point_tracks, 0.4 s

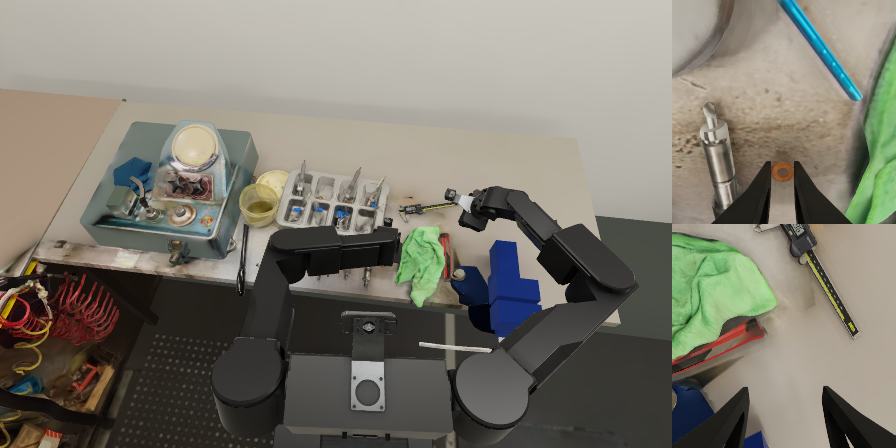R 380 -21 1215, -13 21 97, 42 -87 24, 49. L 142 118 1281, 3 48 88, 98 15 -11, 15. Camera 1175, -1 -52 -85
0: (485.3, 206.9, 1.098)
1: (461.5, 227.2, 1.206)
2: (469.7, 206.9, 1.223)
10: (385.0, 245.3, 1.176)
11: (387.7, 263.2, 1.279)
12: (376.4, 261.4, 1.283)

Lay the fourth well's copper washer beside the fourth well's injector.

0: (485.3, 206.9, 1.098)
1: (461.5, 227.4, 1.206)
2: (469.8, 206.7, 1.223)
10: (385.2, 248.7, 1.185)
11: (386.6, 266.7, 1.288)
12: (377.7, 265.4, 1.291)
